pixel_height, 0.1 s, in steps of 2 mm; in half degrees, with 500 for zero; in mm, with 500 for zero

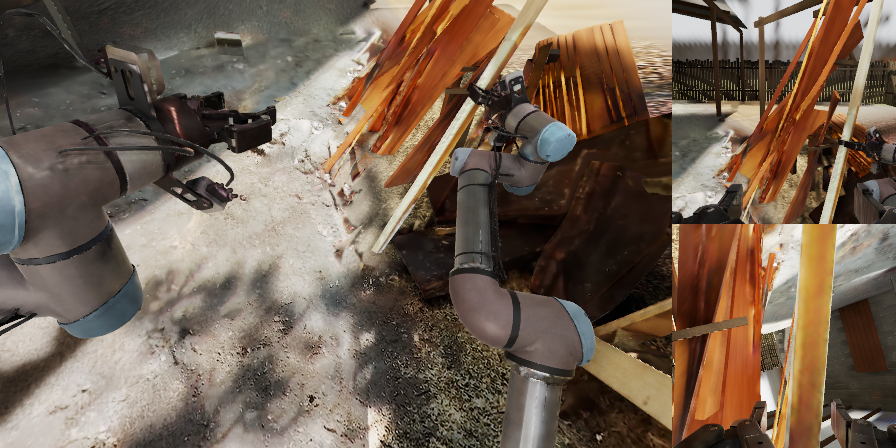R 409 432 903, -28 3 96, -93 -26 -26, 55. L -124 232 426, 46 22 86, 88 0 -47, 87. Camera 1130, 0 75 66, 100 0 0

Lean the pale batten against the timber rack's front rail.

R482089350500500500532 L249107449500500500501
